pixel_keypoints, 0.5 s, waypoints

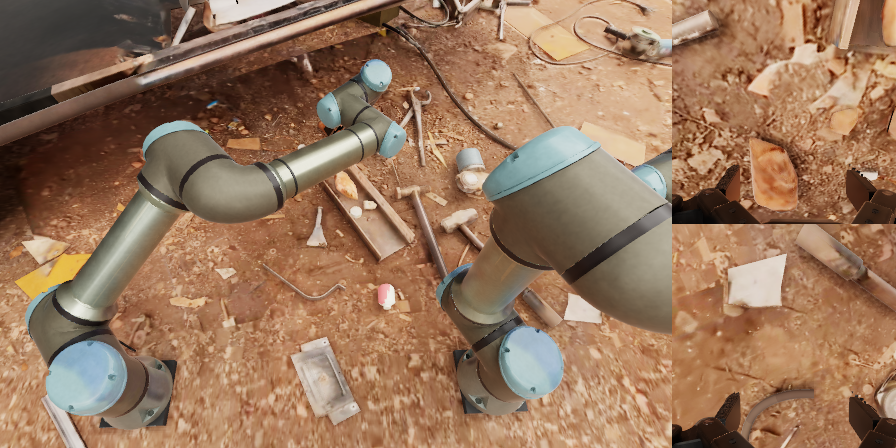R 638 25 902, -1 51 86, -93 -31 18, 88. L 17 -302 1185, -26 18 95, -80 51 -32, 86. Camera 936, 0 -52 -86

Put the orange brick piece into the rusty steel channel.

R796474500785526500739505500 L504310538479349532506325535
